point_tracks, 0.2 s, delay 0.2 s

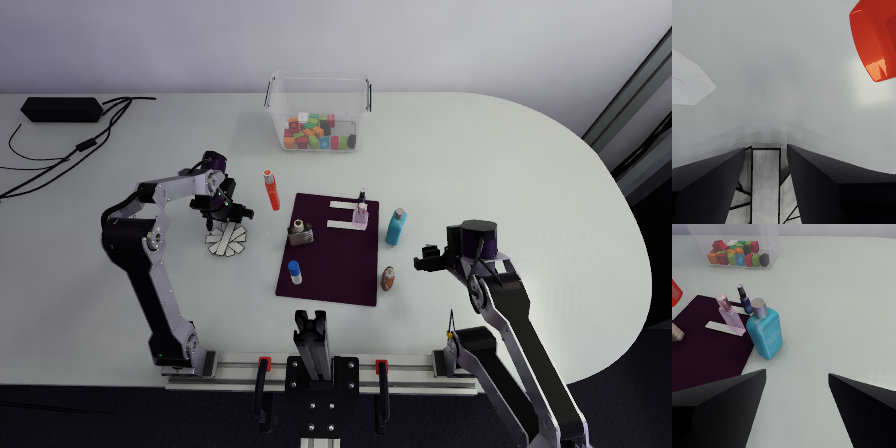R 230 50 796, -10 -24 96, 99 -14 7, 50. L -293 -9 1011, 3 33 94, 98 17 -9, 34. Camera 884, -1 -50 -86
0: (464.5, 266.0, 0.681)
1: (425.0, 248.9, 0.794)
2: (455.5, 244.3, 0.799)
10: (216.6, 204.0, 0.898)
11: (240.3, 222.3, 1.009)
12: (222.0, 219.0, 1.013)

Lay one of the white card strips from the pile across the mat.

0: (464.5, 265.9, 0.681)
1: (424.8, 248.9, 0.794)
2: (455.7, 244.3, 0.799)
10: (216.8, 205.0, 0.901)
11: (234.7, 222.2, 1.013)
12: (227.9, 221.0, 1.015)
